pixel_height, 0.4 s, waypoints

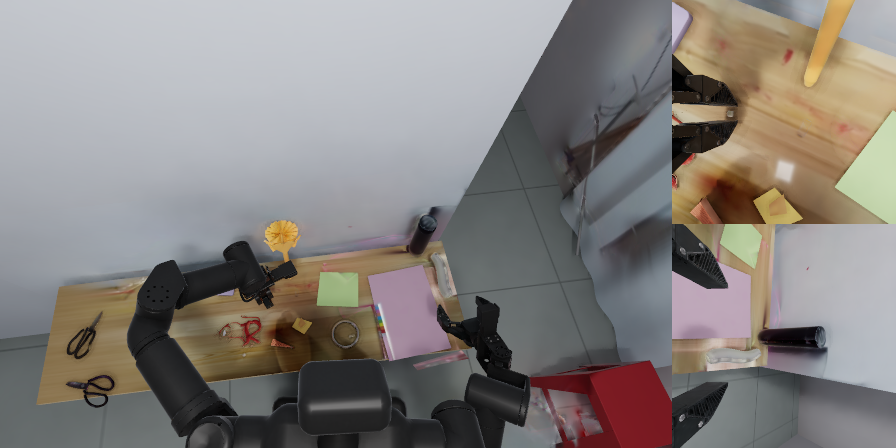R 340 1134 307, -19 57 80, 98 1 22, 108. L -251 1328 356, 0 100 0, 50 0 -87, 20. Camera 1353, -1 90 44, 100 1 0

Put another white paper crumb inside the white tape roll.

L268302014500500500501
